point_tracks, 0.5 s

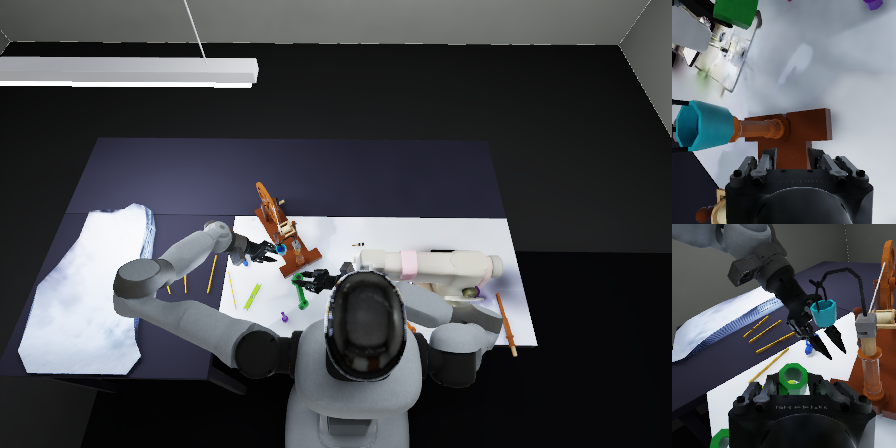R -137 190 1327, -86 -4 51, 43 -59 68, 33. L -221 130 1461, 60 29 75, -70 64 31, 38. Camera 1427, 0 -50 -87
0: (325.9, 282.0, 1.266)
1: (293.3, 283.1, 1.309)
2: (300.9, 272.7, 1.345)
10: (255.7, 250.0, 1.372)
11: (274.2, 261.9, 1.470)
12: (284.0, 252.8, 1.452)

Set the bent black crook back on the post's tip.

0: (326.0, 282.0, 1.266)
1: (295.8, 279.9, 1.321)
2: (298.6, 276.0, 1.334)
10: (263.8, 230.3, 1.354)
11: (275.1, 249.9, 1.447)
12: (287.0, 240.1, 1.447)
